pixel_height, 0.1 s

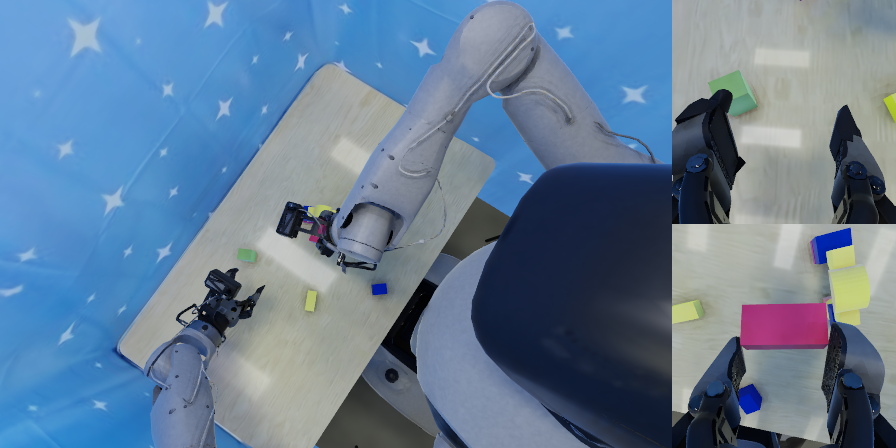R -26 852 129, -33 94 12, 33 0 94, 56. L -209 909 20, 41 57 71, 87 1 -50, 63. Camera 1032, 0 98 17, 100 0 0

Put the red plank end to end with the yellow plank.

R319253125504490513489 L249281123500500500499
